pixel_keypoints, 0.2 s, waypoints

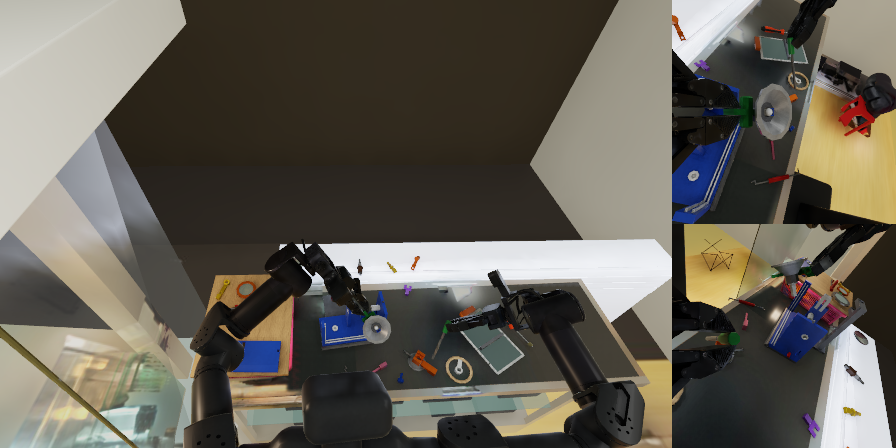R 368 326 1060, -78 39 50, 53 -3 85, 16. L 84 265 1033, 54 69 48, -80 61 2, 8. Camera 1179, 2 -68 -73

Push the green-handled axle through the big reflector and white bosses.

R650645517610650520612650507 L517603489527632513532628513
